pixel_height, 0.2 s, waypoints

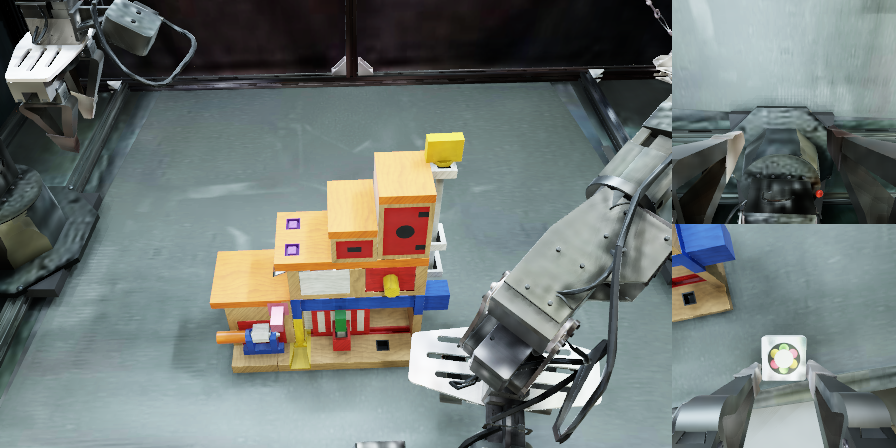R 132 517 296, 6 96 27, 98 -1 -18, 37. L -305 377 559, 0 100 0, 0 0 -100, 59. Camera 586, -2 70 72, 100 3 0

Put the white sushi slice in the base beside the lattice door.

R456385077498495502463 L079126209500500500501
